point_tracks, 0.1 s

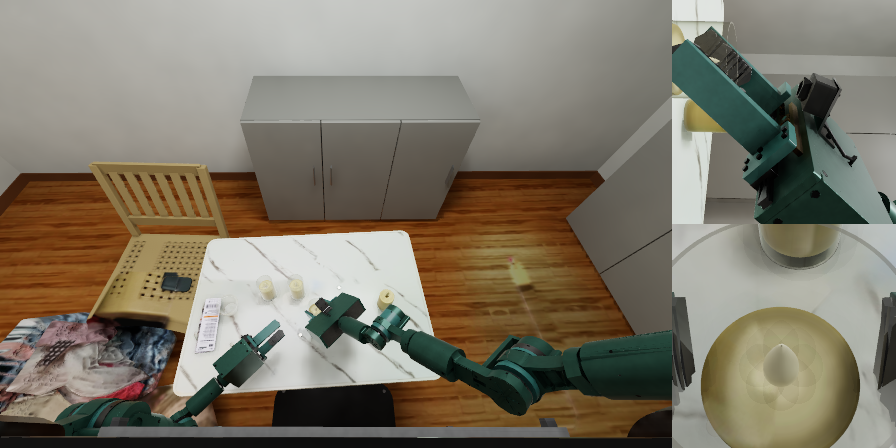R -64 265 915, -51 1 86, 71 -55 43, 52. L -167 300 818, 70 -57 43, 1 -60 -80, 80. Base. Camera 982, 1 -59 -81
0: (335.3, 318.4, 0.812)
1: (307.2, 315.9, 0.900)
2: (324.1, 300.5, 0.931)
10: (240.7, 363.8, 0.767)
11: (273.7, 325.1, 0.778)
12: (279.3, 336.0, 0.858)
base: (0.000, 0.000, 0.000)

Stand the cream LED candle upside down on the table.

0: (339.3, 318.6, 0.803)
1: (314.0, 311.2, 0.896)
2: (321.7, 304.9, 0.911)
10: (243.9, 363.3, 0.758)
11: (277.2, 324.2, 0.770)
12: (282.6, 335.4, 0.850)
